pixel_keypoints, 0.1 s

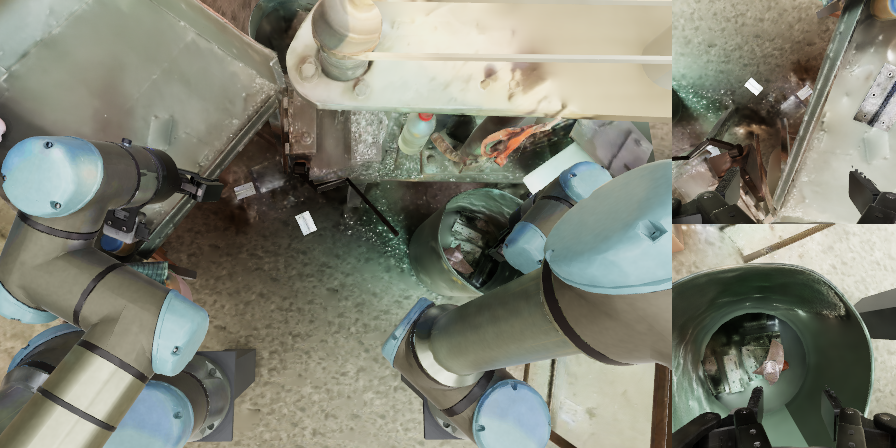R 365 45 965, -9 35 93, -64 70 -33, 51. L -238 -80 706, 9 -12 99, -93 -36 4, 88. Camera 1351, 2 -19 -98

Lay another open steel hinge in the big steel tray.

R703504445683513454664552450 L353441612356424596410467592
